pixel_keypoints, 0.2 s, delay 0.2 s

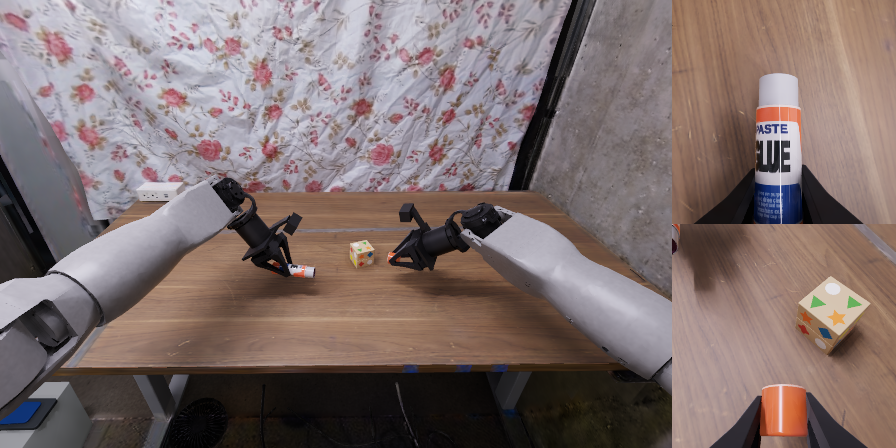R 140 78 777, -72 36 60, 41 -48 78, 26. L -112 102 753, 57 75 34, -18 51 -84, 26. Base. Camera 549, 0 -85 -52

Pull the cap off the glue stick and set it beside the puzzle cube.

R612519541568544560570538532 L419516523450578535453571506 B500500500
